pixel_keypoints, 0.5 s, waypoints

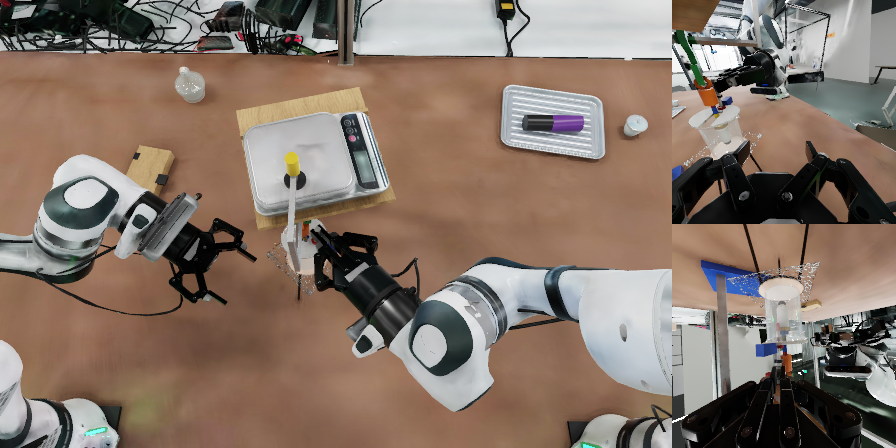R -28 18 815, -62 -63 47, -78 55 -29, 9. L -169 105 856, 82 57 11, -50 79 -36, 88. Camera 1023, -1 -42 -91

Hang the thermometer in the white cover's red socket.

R527591518487515514479525517 L350532502390624501422553500
